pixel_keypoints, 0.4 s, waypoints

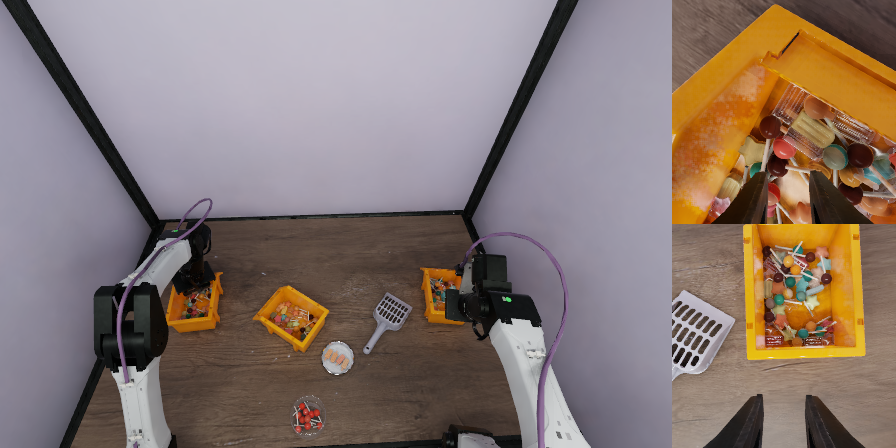R 293 196 762, 4 22 97, 99 8 -6, 21. L -415 198 923, -28 64 72, 78 -29 56, 21. Camera 873, 1 -66 -75

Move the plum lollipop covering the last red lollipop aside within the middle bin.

R640623500 L352563490369597487351596504
